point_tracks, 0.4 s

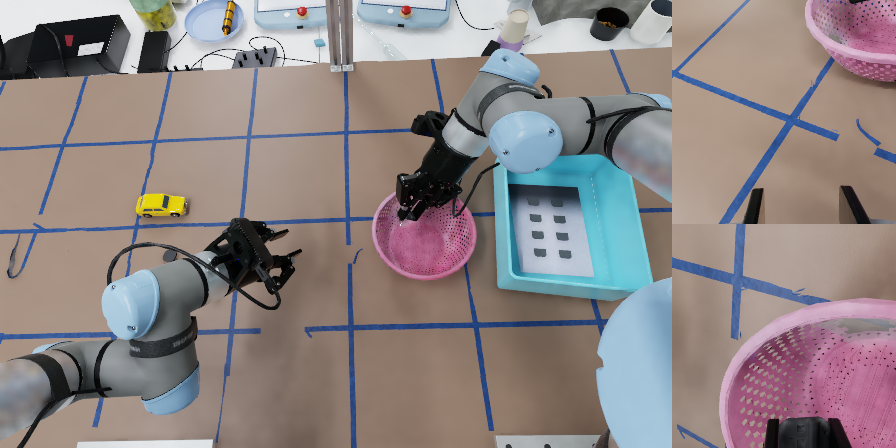R 143 -21 777, -35 65 67, 90 5 43, 29. L -87 37 739, 57 -22 79, 55 82 -17, 42. Camera 806, -5 -42 -91
0: (442.2, 167.6, 0.696)
1: (398.8, 212.6, 0.766)
2: (419.7, 214.2, 0.787)
10: (239.7, 263.3, 0.644)
11: (297.8, 257.9, 0.734)
12: (279.9, 230.1, 0.744)

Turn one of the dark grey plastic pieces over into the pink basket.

0: (438.5, 177.8, 0.698)
1: (414.0, 213.7, 0.799)
2: (423.6, 214.1, 0.801)
10: (228.8, 249.1, 0.652)
11: (280.2, 259.9, 0.751)
12: (268.1, 230.2, 0.764)
